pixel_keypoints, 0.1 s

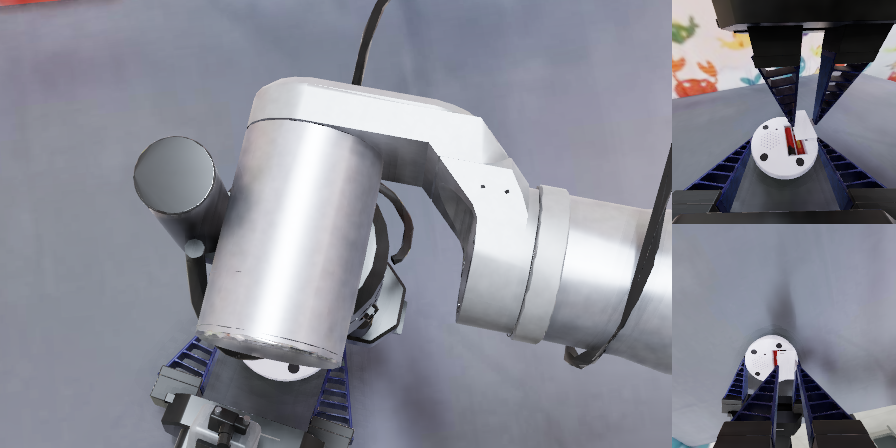R -12 70 680, 2 19 98, 98 20 -5, 28. L -40 82 711, 31 -86 40, 95 30 -7, 88. Camera 754, -1 -18 -98

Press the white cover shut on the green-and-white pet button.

R470621503453635502499649503 L396866500506682501394626499
